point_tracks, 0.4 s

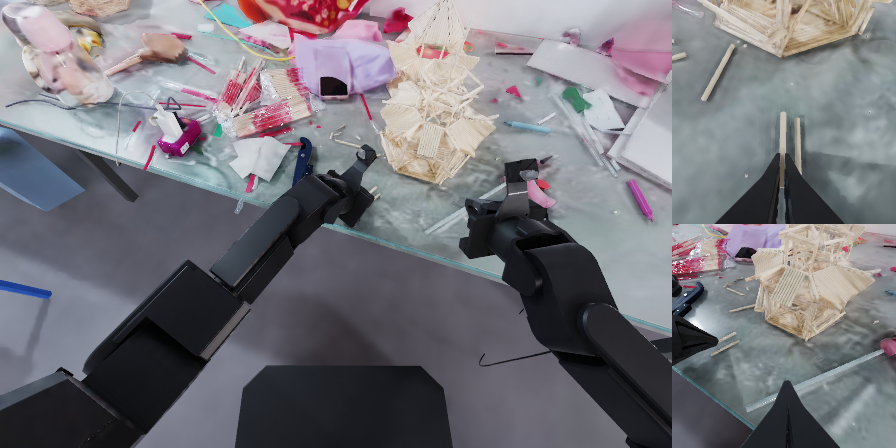R 215 -30 479, -16 -50 85, 98 -16 9, 0. L 55 -56 627, 51 -10 85, 71 60 -35, 3. Base. Camera 538, 0 -50 -87
0: (521.9, 247.0, 0.377)
1: (464.4, 205.9, 0.478)
2: (476.1, 204.1, 0.480)
10: (332.4, 198.8, 0.525)
11: (366.2, 200.4, 0.623)
12: (358.0, 194.1, 0.632)
base: (0.000, 0.000, 0.000)

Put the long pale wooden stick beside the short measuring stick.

0: (521.8, 247.0, 0.377)
1: (464.3, 205.8, 0.478)
2: (476.1, 203.9, 0.480)
10: (332.2, 200.0, 0.528)
11: (365.0, 201.3, 0.627)
12: (358.0, 195.9, 0.634)
